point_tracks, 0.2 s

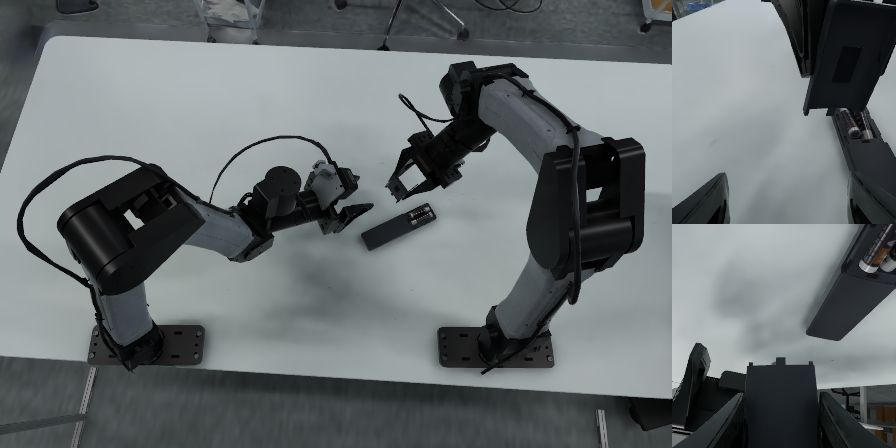R 119 -69 781, -59 51 63, 57 81 -12, 37. L 44 -58 814, 88 -25 41, 40 86 -32, 59. Camera 817, 0 -33 -94
0: (452.9, 143.9, 0.705)
1: (392.9, 172.7, 0.784)
2: (411.4, 198.2, 0.777)
10: (301.0, 208.2, 0.765)
11: (368.2, 211.1, 0.802)
12: (350.6, 175.8, 0.827)

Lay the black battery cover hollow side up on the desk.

0: (451.3, 140.7, 0.714)
1: (393.2, 171.4, 0.790)
2: (404.4, 190.0, 0.782)
10: (300.9, 204.6, 0.758)
11: (370.2, 210.9, 0.785)
12: (355.9, 173.8, 0.810)
